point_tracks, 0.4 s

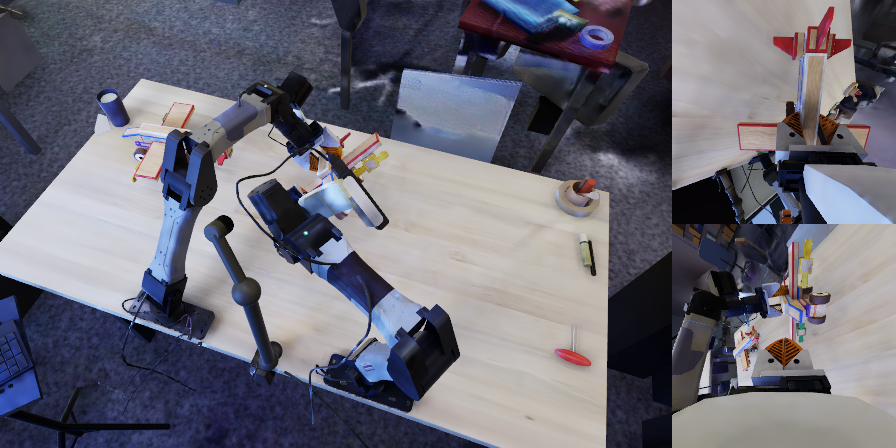R -70 -54 949, 6 -41 91, 61 74 29, 0. L -16 -158 1152, 60 48 64, 77 -56 -31, 31. Camera 1037, 0 -53 -85
0: (295.1, 221.6, 0.840)
1: (300.0, 195.2, 0.946)
2: (305.9, 202.3, 0.952)
10: (299.2, 134.3, 1.076)
11: (337.3, 156.7, 1.144)
12: (322.0, 168.6, 1.160)

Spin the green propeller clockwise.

0: (285.9, 234.6, 0.910)
1: (296.2, 202.3, 1.006)
2: (301.1, 209.2, 1.014)
10: (299.2, 134.3, 1.076)
11: (332.6, 160.5, 1.149)
12: (326.6, 165.1, 1.155)
